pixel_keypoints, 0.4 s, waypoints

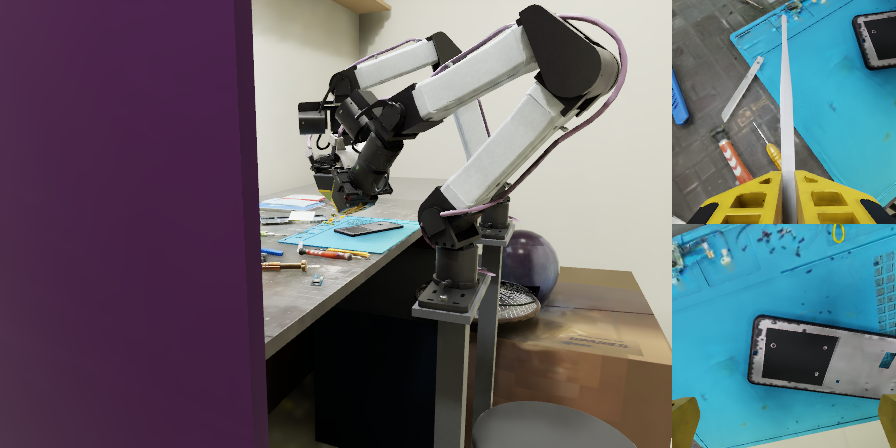R 23 -71 1131, 5 98 19, 66 -17 73, 93. L 18 -29 927, -35 57 74, 86 -11 50, 6. Camera 250, -1 -98 -20

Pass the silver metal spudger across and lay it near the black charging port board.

R517380504514463489521453518 L527438356498510360488512359
